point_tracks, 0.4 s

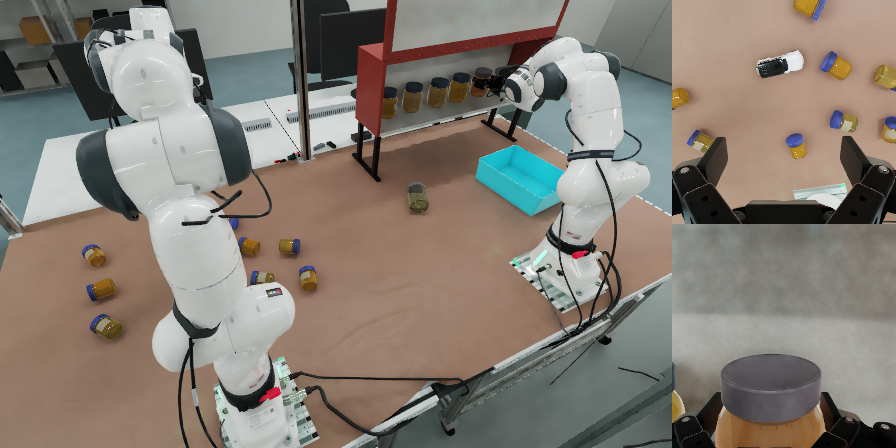R 685 -695 1659, -37 -62 69, 93 -27 26, 86. L -423 -193 974, -5 77 63, 98 -9 19, 88. Camera 950, 1 -73 -69
0: (498.2, 85.9, 1.576)
1: (471.3, 79.1, 1.645)
2: (489.7, 75.5, 1.673)
10: (173.3, 112.5, 0.898)
11: (204.2, 153.6, 0.984)
12: (163.0, 155.6, 0.964)

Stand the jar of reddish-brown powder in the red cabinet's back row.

0: (496.3, 87.7, 1.592)
1: (469.5, 80.9, 1.661)
2: (488.0, 77.5, 1.690)
